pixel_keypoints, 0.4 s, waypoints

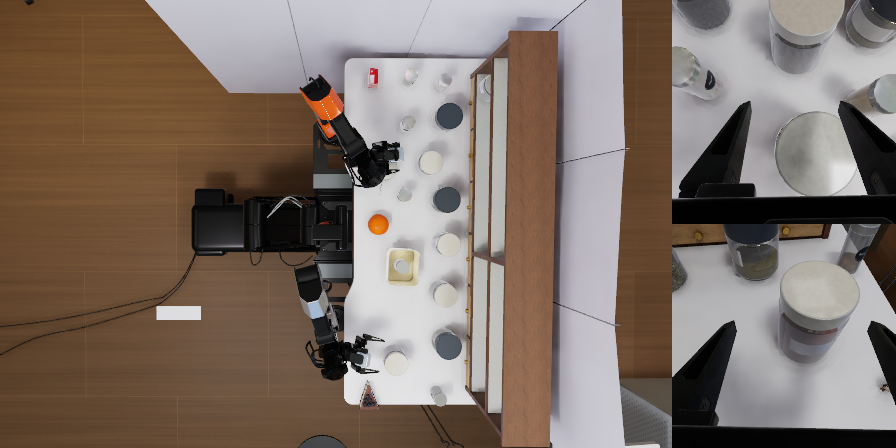R 140 428 1880, 92 19 35, -19 98 -3, 94. L 192 -206 1845, 71 -7 70, 8 100 1, 67. Camera 2001, 1 3 -100

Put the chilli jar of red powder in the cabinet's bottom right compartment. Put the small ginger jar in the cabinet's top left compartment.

R509723527539684526545734528 L550468499568476510560442509
